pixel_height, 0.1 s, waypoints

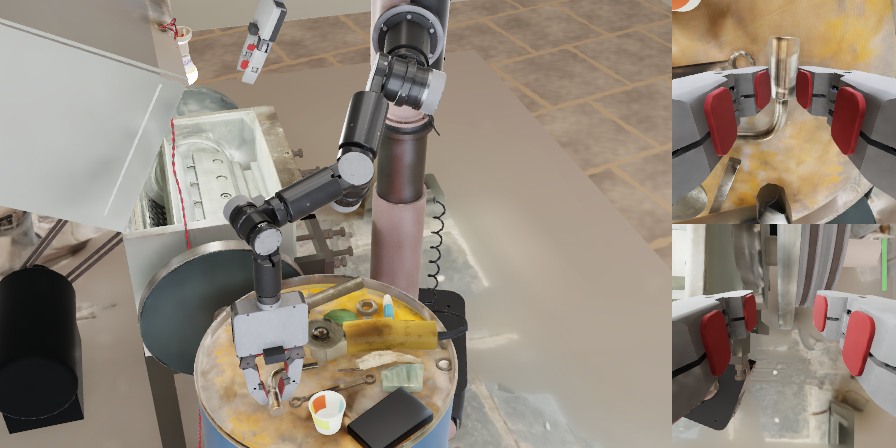R -287 1244 2388, -41 91 -11, -25 0 97, 66. L -132 1355 1169, -1 100 0, -97 -1 -24, 31. Base. Head 24 60. Camera 1378, 0 61 79, 100 0 0

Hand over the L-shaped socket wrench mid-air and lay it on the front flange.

R245074135500500500499 L273395021500499500494 B500500500 E500499
